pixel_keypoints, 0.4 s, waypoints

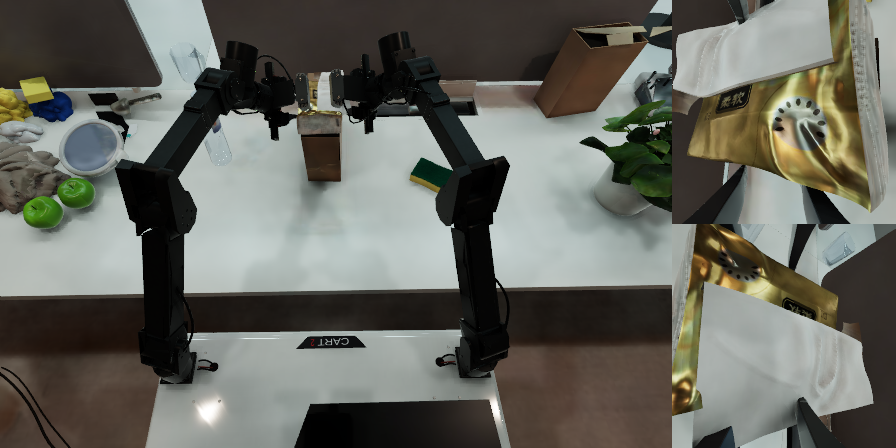R 20 -284 891, -64 -1 77, -5 -100 -5, 35. L -98 -274 896, 57 -7 82, 6 100 4, 35. Camera 835, 0 -51 -86

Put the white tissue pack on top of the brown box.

R542306513506340508505310508 L425315509466349504464309504
